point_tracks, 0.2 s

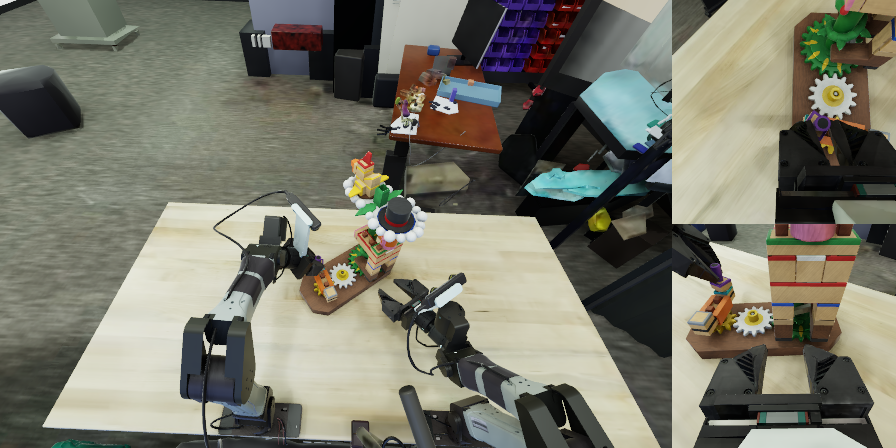R 157 185 830, -55 -48 68, 83 -42 38, 47. L -55 108 854, 54 13 83, 60 63 -50, 18. Camera 865, 2 -63 -78
0: (419.8, 315.0, 0.748)
1: (380.5, 292.4, 0.817)
2: (397.6, 281.1, 0.843)
10: (291.3, 258.0, 0.755)
11: (321.5, 263.7, 0.845)
12: (314.5, 255.1, 0.863)

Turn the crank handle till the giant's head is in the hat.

0: (415.0, 304.4, 0.751)
1: (377.4, 279.5, 0.817)
2: (394.9, 269.3, 0.840)
10: (291.3, 258.0, 0.755)
11: (321.2, 263.4, 0.845)
12: (314.8, 255.5, 0.863)
